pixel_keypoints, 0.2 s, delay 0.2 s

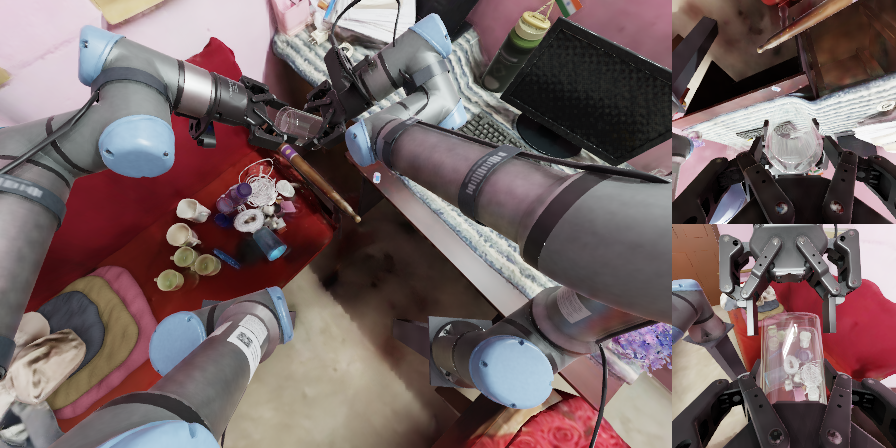R -75 -207 603, -81 38 45, -26 -92 31, 73. L -97 -212 565, 70 1 71, -28 -92 29, 79. Camera 1074, -3 -30 -95

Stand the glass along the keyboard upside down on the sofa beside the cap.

R511317501470378511465350490 L401324505453336493459368514
